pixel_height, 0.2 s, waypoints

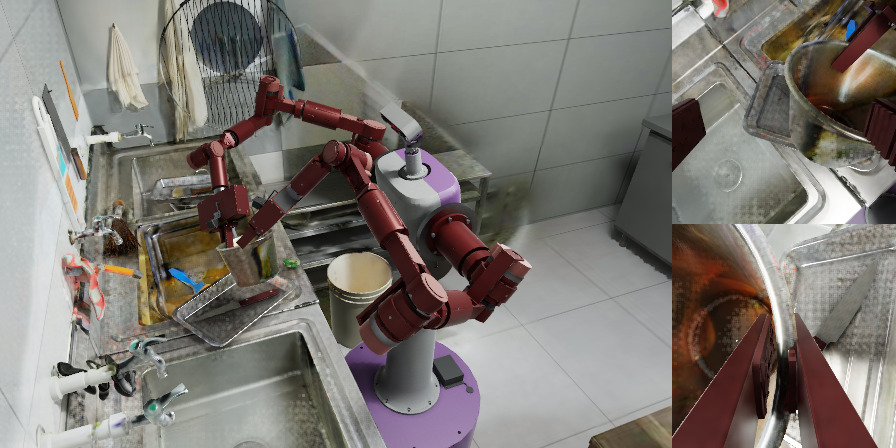R -288 812 1060, 18 64 -75, -76 57 30, 6. L -196 684 960, -64 76 10, 33 16 93, 89. Base. Camera 970, 0 56 83, 100 0 0

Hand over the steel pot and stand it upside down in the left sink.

R229261154496495497494 L253234285500500500501 B500500501
